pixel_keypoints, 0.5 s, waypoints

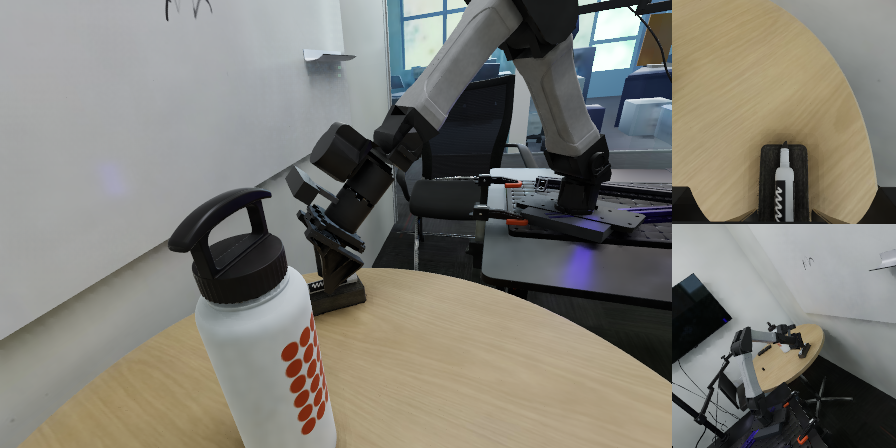R -13 90 537, -58 80 17, -26 -38 89, 46. Camera 354, -12 -90 -42

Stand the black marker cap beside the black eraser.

R560473397517585381502555383
